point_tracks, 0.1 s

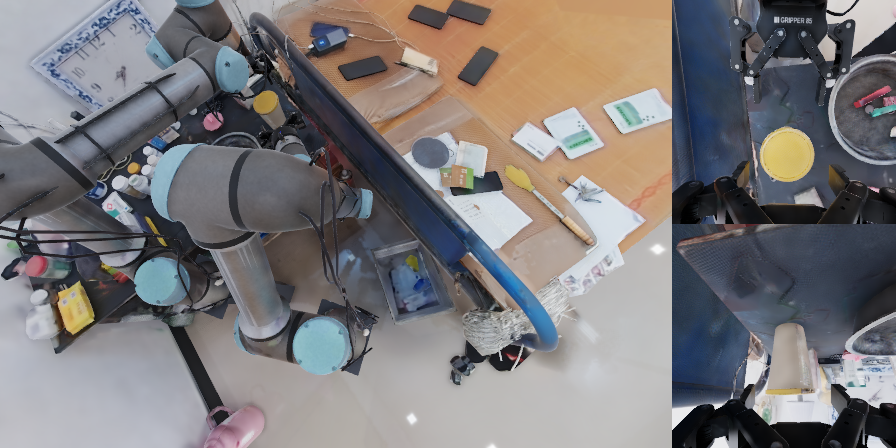R -183 -316 943, -34 -65 68, -87 50 5, 87. L -232 -395 913, 19 24 95, -86 50 4, 88. Camera 909, -19 -24 -95
0: (284.9, 138.7, 0.862)
1: (291.0, 111.5, 0.941)
2: (261.0, 129.5, 0.946)
10: (237.6, 60.0, 0.799)
11: (241.9, 99.8, 0.915)
12: (273.0, 81.0, 0.911)

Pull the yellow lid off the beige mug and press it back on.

0: (284.9, 138.7, 0.862)
1: (291.1, 111.4, 0.941)
2: (260.9, 129.5, 0.946)
10: (235.3, 56.3, 0.786)
11: (240.1, 97.1, 0.903)
12: (271.6, 77.8, 0.898)
